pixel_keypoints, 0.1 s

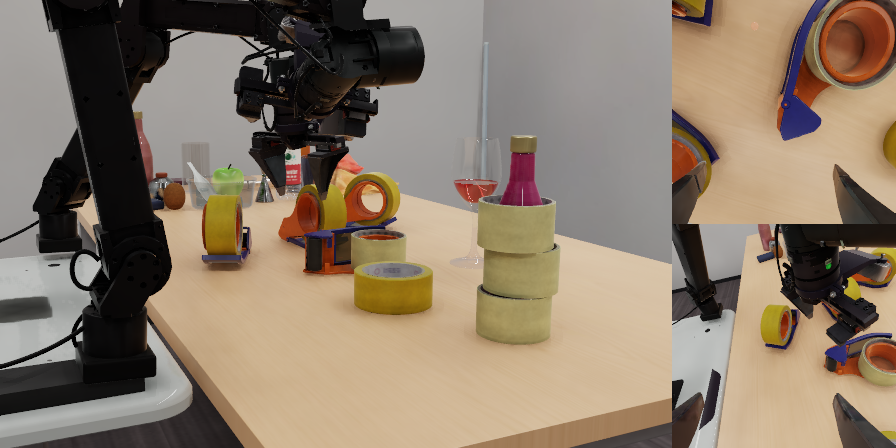R -59 -127 956, -36 23 90, 93 13 33, 87. L -52 -54 1158, 10 96 28, 72 13 -68, 85. Camera 288, 0 -98 -18

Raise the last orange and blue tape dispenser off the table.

R485291500410337499495361501 L462340492500463496450450500
